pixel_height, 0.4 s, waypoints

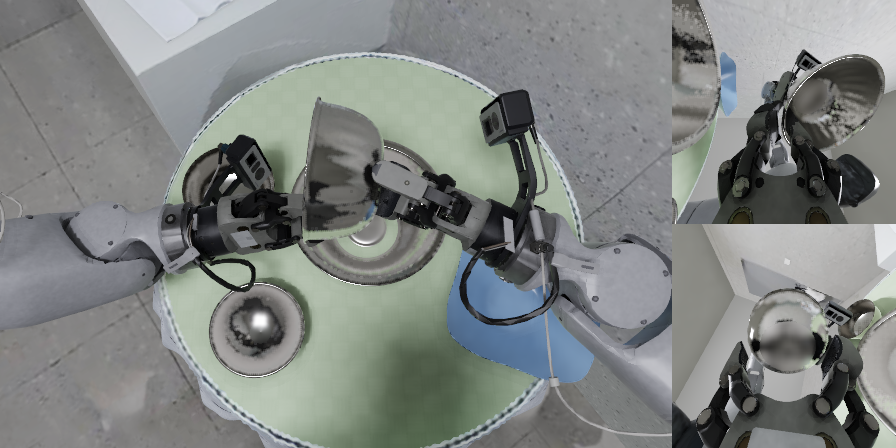R 35 461 220, -90 -13 41, 2 94 34, 106. L -11 528 213, 97 -18 14, -21 -96 19, 4. Camera 715, 0 94 34, 100 0 0

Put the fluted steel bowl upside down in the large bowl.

R372174253500501499444 L326207187500500500496
